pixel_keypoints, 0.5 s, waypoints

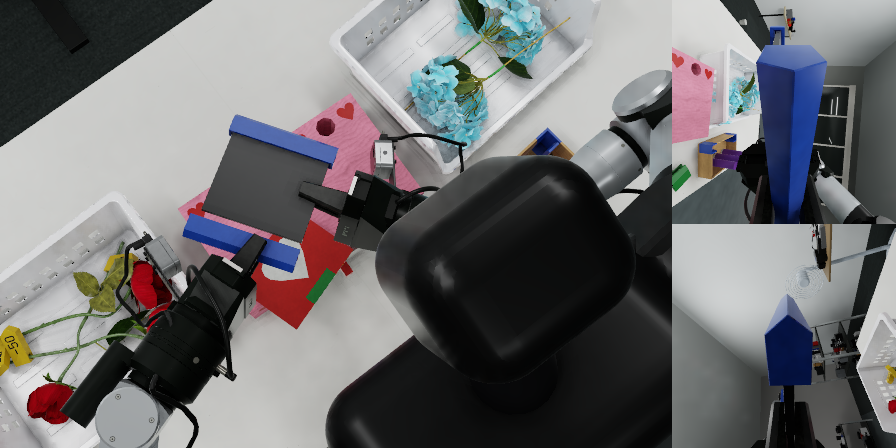R -36 -37 1034, -94 -33 2, -11 37 92, 5. L -96 33 992, 53 -77 36, 11 -36 -93, 17. Camera 1354, 0 -19 -98

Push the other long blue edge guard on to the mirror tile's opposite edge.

R561504500472452502471461498 L368649510426527519426535503
